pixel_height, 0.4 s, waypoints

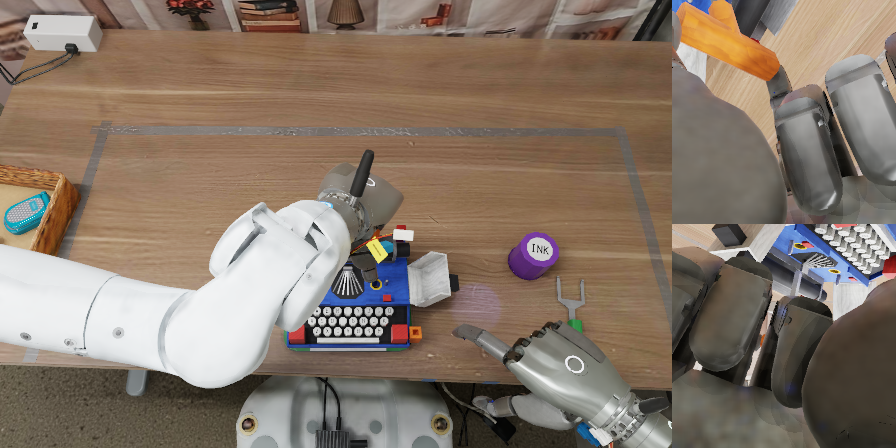R 180 644 107, -40 88 27, 28 40 -87, 77, tips -75 -120 231, -71 -213 232, -30 -138 134, -6 -138 134, 8 -149 123. L 37 589 249, -14 99 -7, 17 9 98, 57, tips -72 132 223, -73 204 224, -35 150 122, -17 156 123, 5 158 114. Camera 778, -1 90 44, 100 1 0

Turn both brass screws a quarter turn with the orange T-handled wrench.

R478366134500500500503t500500500i500500500m500500500 L375256180499486500486t500500500i500500500l500500500
